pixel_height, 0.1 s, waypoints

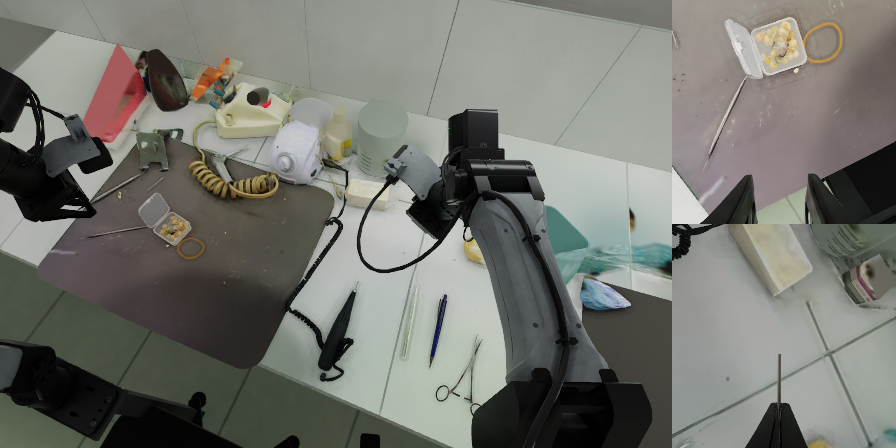R 147 576 351, -16 89 44, 65 -24 72, 2. L -394 527 324, 20 97 15, 64 -1 -77, 26. Camera 720, 0 88 48, 100 0 0

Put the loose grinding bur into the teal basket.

R467200170506500495498 L083205193501500500500
